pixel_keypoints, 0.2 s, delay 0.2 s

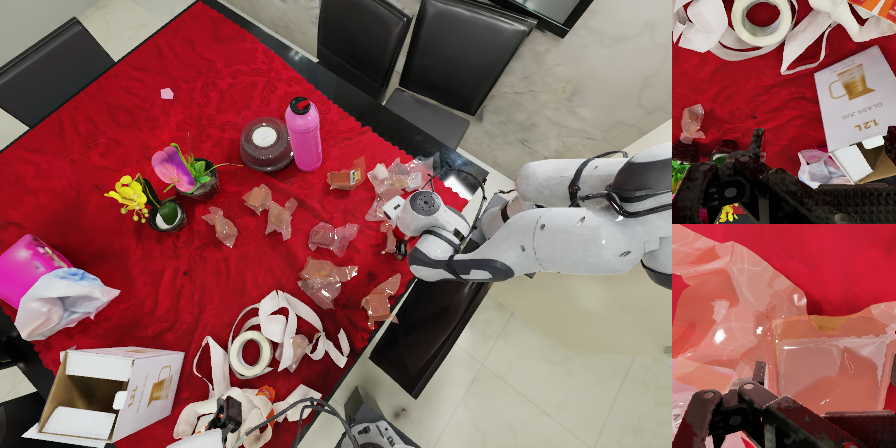R 205 59 1041, 0 32 95, -13 94 -31, 88. L -231 353 550, -37 4 93, -58 77 -26, 87. Camera 1022, 0 -32 -95

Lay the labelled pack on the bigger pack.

R567490447560488452558531453
